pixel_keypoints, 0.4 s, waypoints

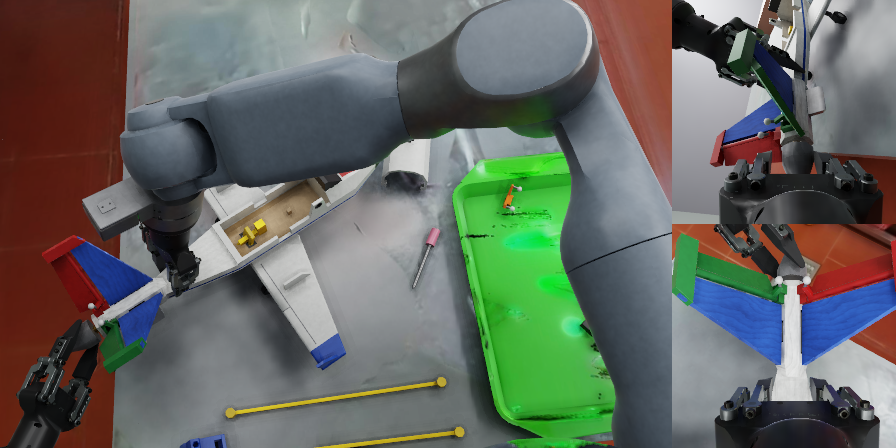R -231 80 868, -21 54 82, -59 -74 33, 40. L -337 151 833, 19 -77 60, 20 63 75, 46. Camera 900, 0 -41 -91

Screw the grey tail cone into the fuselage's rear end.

R335519500344605502328566497 L183805482252706494220656493
